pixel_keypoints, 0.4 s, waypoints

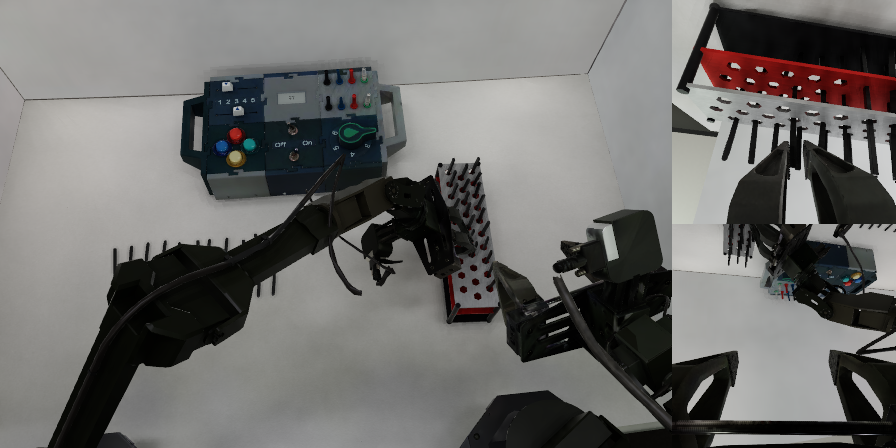R 200 39 582, -28 -44 85, -95 27 -18, 71. L 200 30 881, 69 34 64, -9 -83 54, 9. Camera 931, -2 -43 -90

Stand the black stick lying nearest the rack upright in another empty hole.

R781665500737539500657578500 L571491490617517494620546493
